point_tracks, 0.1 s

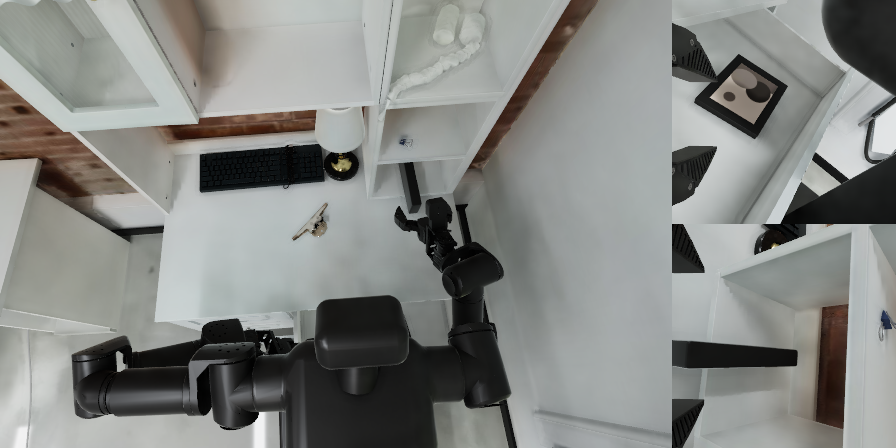R 246 -64 1169, -17 -53 83, 98 -20 7, 108. L -31 391 1118, 78 20 59, -45 83 32, 61. Camera 1199, -2 -36 -93
0: (429.3, 224.1, 1.069)
1: (395.0, 207.6, 1.164)
2: (434.5, 199.6, 1.173)
10: (291.3, 355.5, 1.046)
11: (319.6, 364.7, 1.131)
12: (331.7, 345.0, 1.105)

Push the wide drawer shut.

10: (285.7, 359.1, 1.037)
11: (315.0, 368.2, 1.120)
12: (325.6, 346.3, 1.101)
